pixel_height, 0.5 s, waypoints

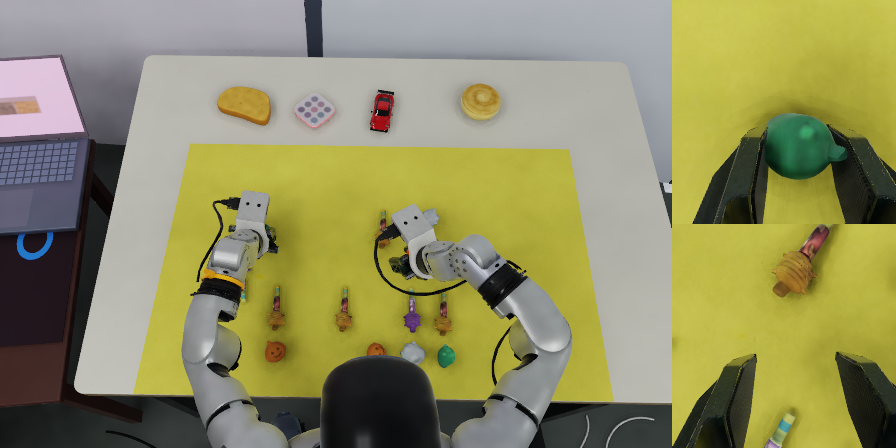R 125 915 366, -28 88 39, 87 5 50, 46. L -139 954 437, 11 80 59, 99 -2 -16, 29. Camera 972, 0 90 43, 100 0 0

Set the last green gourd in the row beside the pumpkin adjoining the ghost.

R393243061513512503501 L263232017501500500471
